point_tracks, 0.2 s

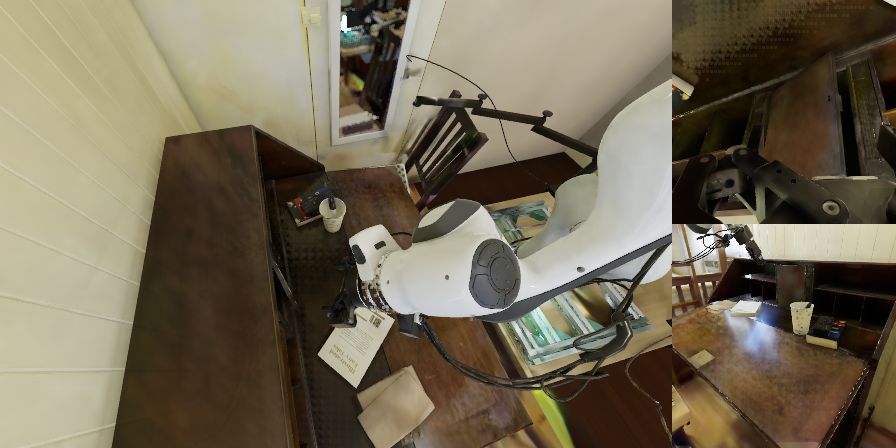R -10 138 514, -50 26 83, -26 87 -43, 88. Camera 746, 1 -52 -85
0: (364.1, 284.8, 0.415)
1: (337.8, 263.9, 0.537)
2: (324.3, 312.7, 0.491)

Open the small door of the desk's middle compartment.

0: (350.3, 285.4, 0.425)
1: (325.3, 264.8, 0.546)
2: (308.7, 311.9, 0.496)
